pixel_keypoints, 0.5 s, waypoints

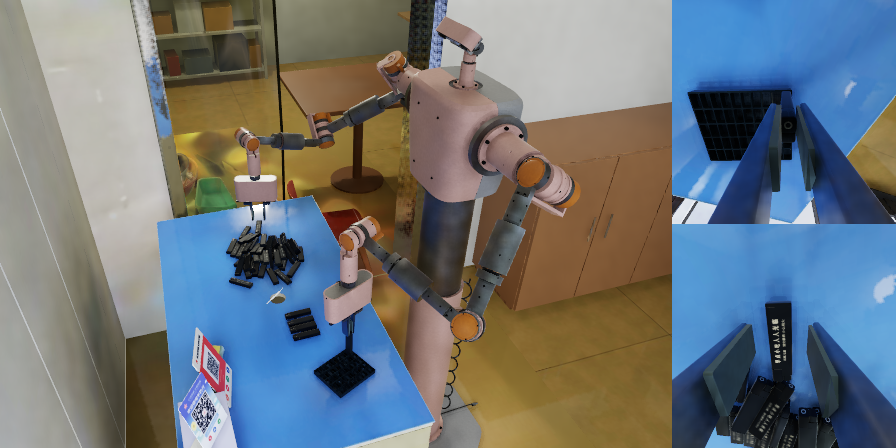R -282 -29 1988, 0 83 56, 100 -2 3, 34. L 32 281 1454, 1 83 56, 75 -37 55, 9. Camera 1141, 0 -83 -56

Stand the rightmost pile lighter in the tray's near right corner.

R421446500418488500430488500 L512609503519653507505667499
